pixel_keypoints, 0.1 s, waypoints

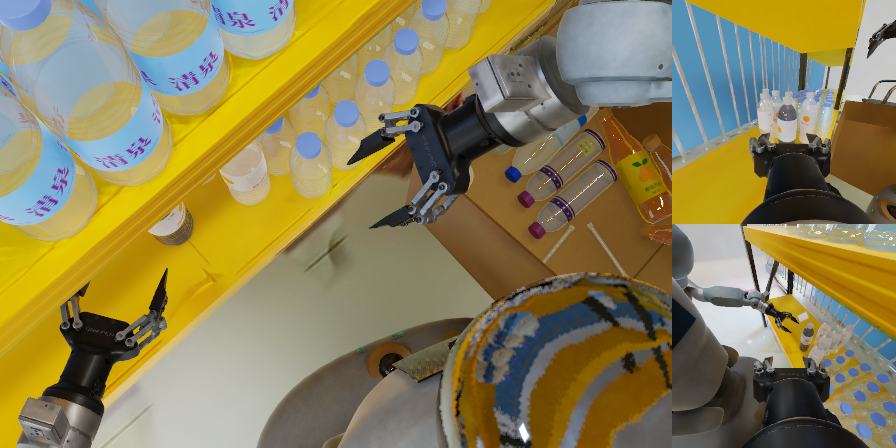R 29 -32 856, -66 38 65, -32 -92 21, 70. L -250 48 1025, 24 -84 49, 97 25 -5, 86. Camera 1561, 0 -22 -97

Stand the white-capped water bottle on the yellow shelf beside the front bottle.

done
